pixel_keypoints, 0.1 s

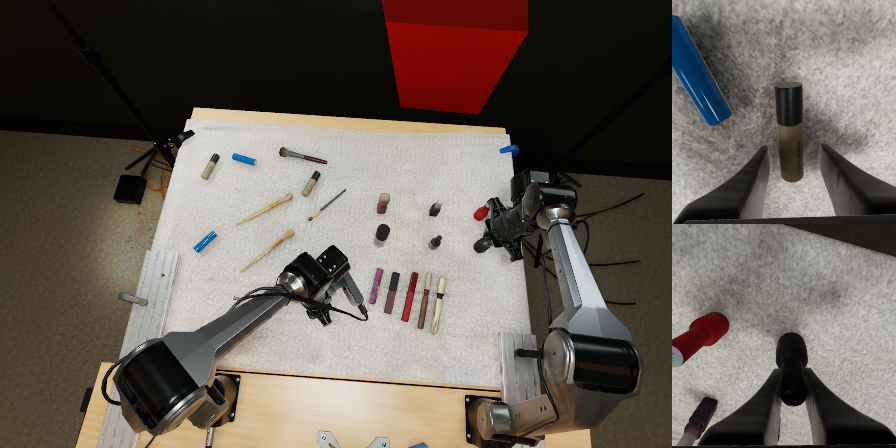R 362 35 880, -4 34 94, 23 92 -33, 16. L -53 180 878, -2 37 93, 49 81 -31, 39. Camera 904, 1 -35 -94

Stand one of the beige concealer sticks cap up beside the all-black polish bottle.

R678496500651517497655528503 L475597508482627509472598505
